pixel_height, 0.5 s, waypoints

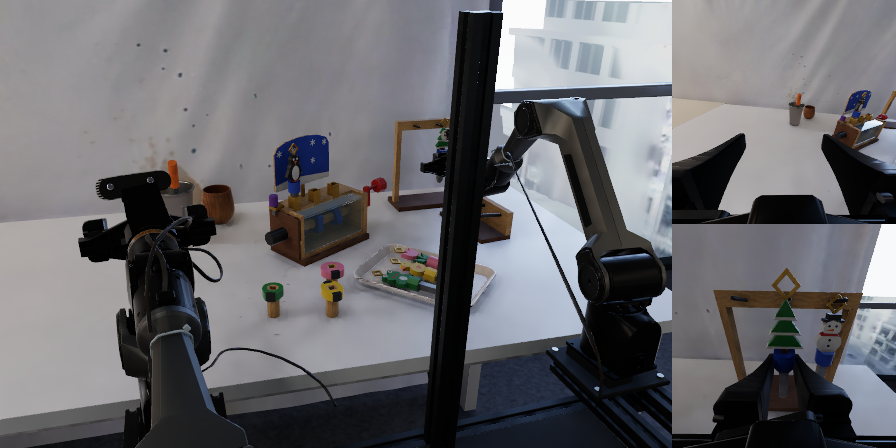R 254 391 1305, -26 7 96, 96 0 26, 24. L -261 307 719, -37 11 92, 93 -2 37, 100. Camera 528, 0 40 92, 100 0 0

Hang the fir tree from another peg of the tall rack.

R443161130498501500489 L146221222
